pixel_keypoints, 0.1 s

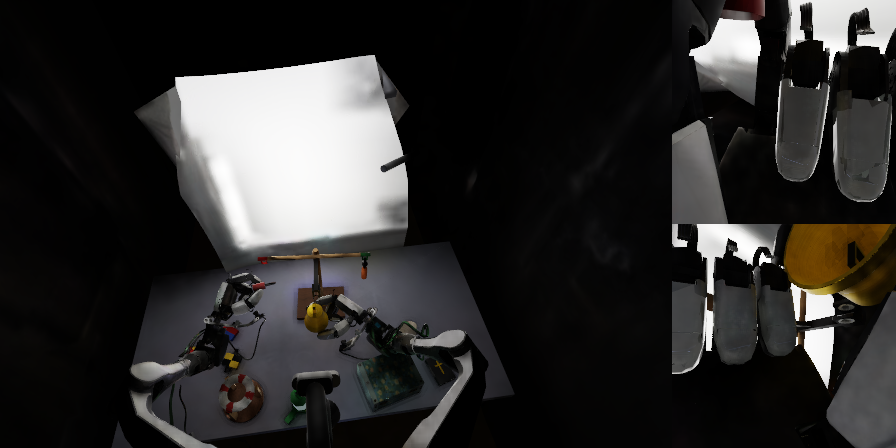R -62 303 1102, -82 -3 -58, 39 71 -59, 73, tips 41 116 69, 42 17 77, 27 72 3, 40 72 -13, 54 69 -27. L -231 190 1066, 82 -50 -27, -23 -73 64, 19, tips 30 -86 66, 28 -39 68, 28 -67 7, 43 -64 -4, 59 -60 -15. Camera 1175, -3 -65 -76

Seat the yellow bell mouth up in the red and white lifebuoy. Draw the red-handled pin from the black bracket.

R508637493473632483482665498t500500500 L383621499412588499412595511t500500500i500500500
